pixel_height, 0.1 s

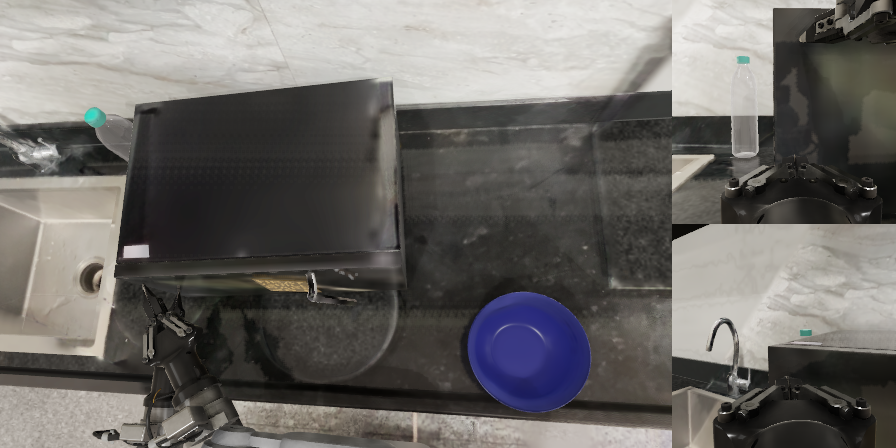R -423 674 106, -54 0 84, 84 0 54, 0. L -436 803 110, 4 0 100, 100 0 -4, 0. Camera 885, -17 95 27, 98 17 0

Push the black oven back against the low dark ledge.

L179289082500500500500
